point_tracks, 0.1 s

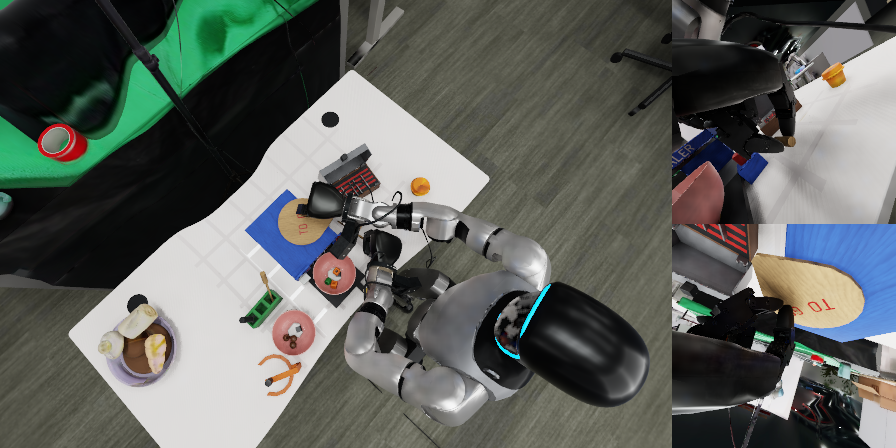R -63 -33 844, -32 6 95, -95 -5 -31, 0, tips -7 85 123, 3 94 121, -44 51 62. L 115 66 918, -29 1 96, -60 78 -19, 11, tips -14 -78 124, -12 -99 123, -52 -48 59. Camera 950, 0 -24 -97
0: (324.9, 206.2, 0.730)
1: (315.7, 211.8, 0.847)
2: (308.4, 211.3, 0.840)
3: (-0.007, 0.085, 0.123)
4: (0.003, 0.094, 0.121)
5: (-0.044, 0.051, 0.062)
10: (395.2, 249.7, 0.803)
11: (372.8, 251.2, 0.915)
12: (379.1, 242.6, 0.921)
13: (-0.014, -0.078, 0.124)
14: (-0.012, -0.099, 0.123)
15: (-0.052, -0.048, 0.059)

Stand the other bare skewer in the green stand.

10: (395.7, 249.2, 0.802)
11: (373.9, 248.8, 0.915)
12: (377.9, 243.4, 0.918)
